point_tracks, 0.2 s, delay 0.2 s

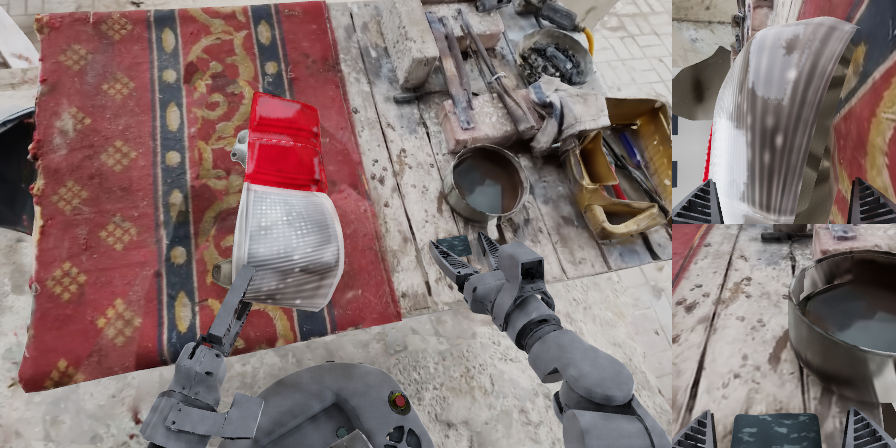R 230 36 757, -21 -48 85, 98 -15 15, 89. L -142 101 642, 30 -78 55, -16 53 84, 93. Base. Camera 715, 9 -36 -93
0: (492.4, 281.4, 0.654)
1: (430.8, 248.0, 0.748)
2: (484.5, 238.7, 0.765)
10: (212.3, 359.9, 0.576)
11: (248.2, 300.3, 0.689)
12: (246.1, 272.2, 0.595)
base: (0.000, 0.000, 0.000)

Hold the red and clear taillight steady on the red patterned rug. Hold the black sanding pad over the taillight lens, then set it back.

0: (491.4, 282.6, 0.655)
1: (429.5, 249.4, 0.749)
2: (483.7, 239.8, 0.766)
10: (213.4, 359.7, 0.576)
11: (249.4, 300.2, 0.689)
12: (247.5, 272.0, 0.594)
